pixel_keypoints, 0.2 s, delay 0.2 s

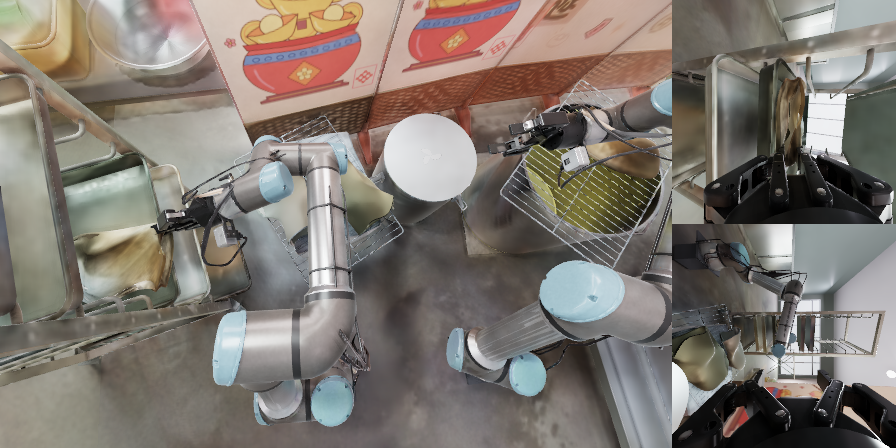R 360 -185 661, -99 14 -2, -1 -21 -98, 85. L -394 13 676, -92 33 23, -26 -4 -97, 20. Camera 1302, 6 -22 -97

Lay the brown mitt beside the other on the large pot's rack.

R714365500651390495674358505 L368470470320497485328498458
